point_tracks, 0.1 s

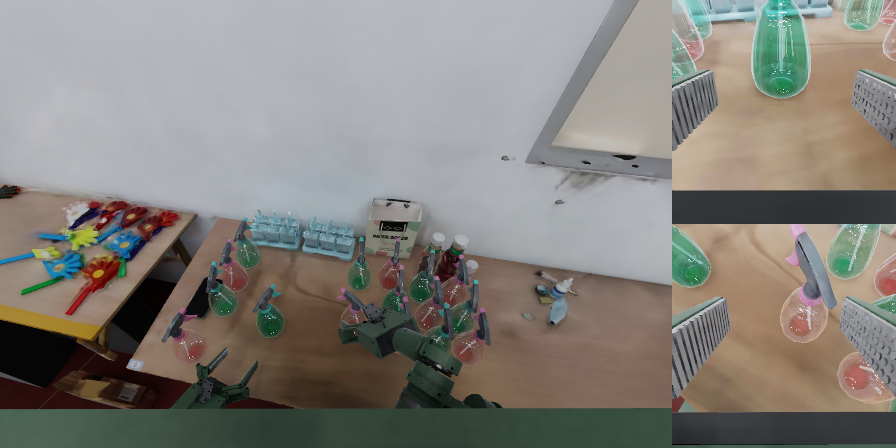R 55 238 737, -27 14 95, 89 -33 31, 76. L -256 361 790, 34 -37 86, 93 27 -25, 85. Base. Camera 926, 0 -69 -73
0: (376.8, 327.4, 0.623)
1: (340.7, 326.2, 0.723)
2: (373.7, 310.1, 0.752)
10: (210.3, 395.5, 0.686)
11: (258.6, 364.4, 0.777)
12: (225.8, 349.4, 0.804)
base: (0.000, 0.000, 0.000)

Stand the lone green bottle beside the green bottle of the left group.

0: (376.8, 327.2, 0.623)
1: (340.9, 326.0, 0.723)
2: (373.6, 310.1, 0.752)
10: (210.4, 395.4, 0.687)
11: (258.7, 364.3, 0.777)
12: (225.9, 349.4, 0.804)
base: (0.010, -0.004, 0.005)
